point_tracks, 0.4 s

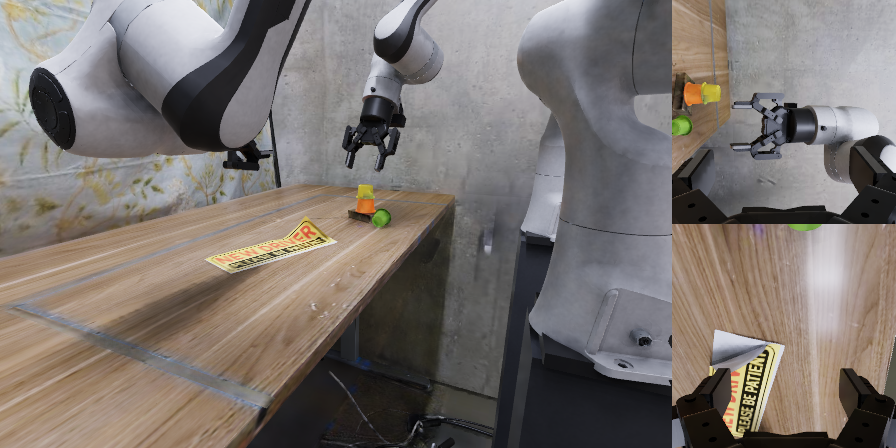R 67 -142 883, -25 97 -8, 84 18 -51, 68. L -118 -167 613, 40 -21 89, 0 -97 -23, 85. Camera 254, 0 -97 -25
0: (375.8, 117.9, 0.892)
1: (348.1, 163.3, 0.905)
2: (380.5, 166.8, 0.860)
10: (215.6, 120.8, 0.506)
11: (263.9, 90.7, 0.601)
12: (266.7, 155.7, 0.625)

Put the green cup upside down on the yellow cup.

0: (372.5, 128.2, 0.861)
1: (353.5, 177.5, 0.912)
2: (386.3, 181.2, 0.869)
10: (193.7, 119.0, 0.478)
11: (248.1, 86.0, 0.572)
12: (252.3, 154.5, 0.597)
